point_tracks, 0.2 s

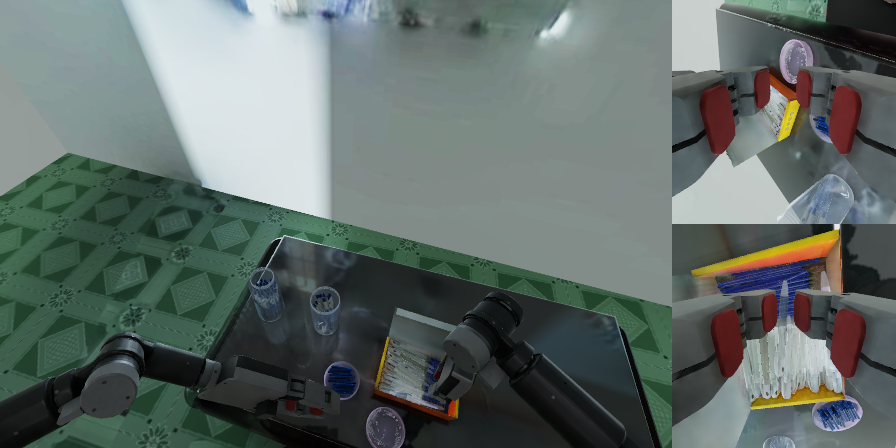R 259 412 815, -1 67 75, -53 63 -57, 24. L -14 391 684, 77 46 45, -64 49 59, 33. Base. Camera 927, 1 -67 -74
0: (450.8, 370.4, 0.726)
1: (440.7, 377.9, 0.828)
2: (434.8, 393.8, 0.803)
10: (282.4, 394.6, 0.630)
11: (322.0, 409.0, 0.699)
12: (337.7, 405.1, 0.668)
base: (0.000, 0.000, 0.000)

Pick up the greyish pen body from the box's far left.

0: (450.8, 371.0, 0.727)
1: (440.8, 378.1, 0.829)
2: (434.6, 394.5, 0.803)
10: (282.5, 394.6, 0.630)
11: (321.9, 409.1, 0.699)
12: (337.9, 405.1, 0.668)
